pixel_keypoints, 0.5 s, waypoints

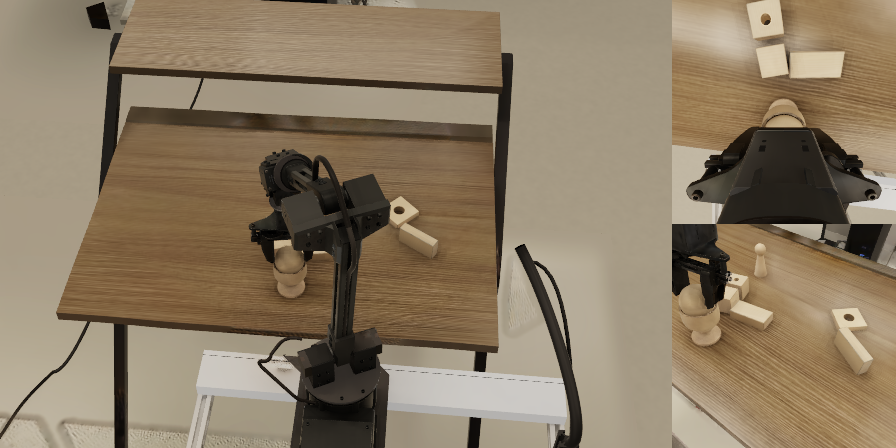R -66 38 1332, 2 70 71, 100 -7 4, 40. Camera 1091, -1 -67 -74

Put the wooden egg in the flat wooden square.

R471388488456482493491482491
